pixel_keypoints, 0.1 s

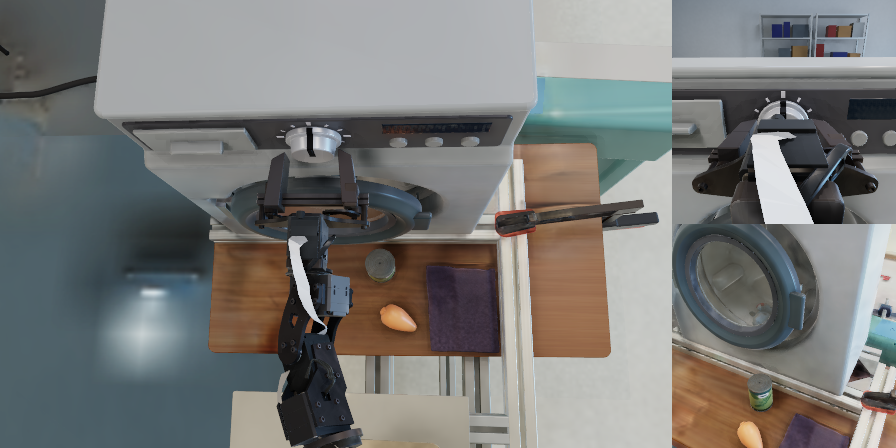R -20 -52 538, 3 -98 21, 99 1 -10, 47. Camera 927, -10 -21 -97

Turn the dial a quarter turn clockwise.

R474605502439406505518404505
